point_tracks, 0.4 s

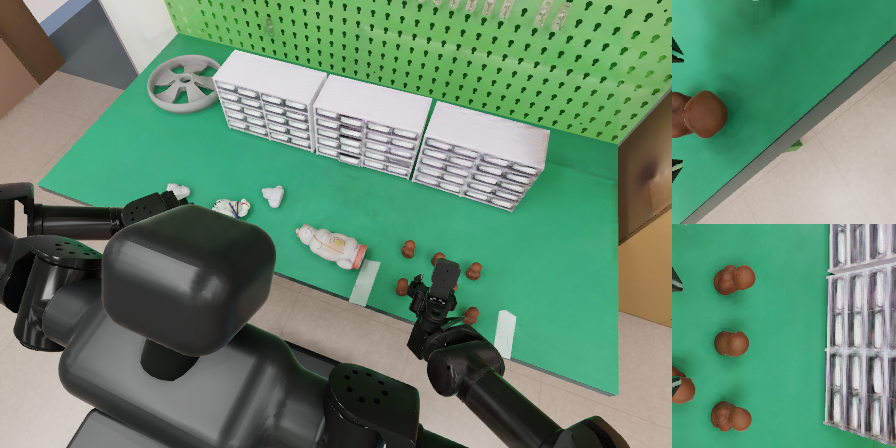R 236 147 944, 27 -30 91, 93 31 -18, 55. L -466 -26 1164, -27 3 96, -85 46 -25, 62. Camera 1040, 0 -50 -87
0: (430.3, 308.8, 0.834)
1: (418.0, 279.1, 0.950)
2: (448.0, 289.5, 0.937)
10: (175.8, 213.1, 1.048)
11: (167.8, 221.8, 1.153)
12: (193.7, 209.3, 1.174)

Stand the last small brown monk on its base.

0: (430.3, 308.8, 0.834)
1: (417.7, 279.0, 0.950)
2: (448.0, 289.5, 0.937)
10: (176.9, 213.8, 1.079)
11: (168.7, 222.4, 1.183)
12: (194.2, 210.2, 1.205)
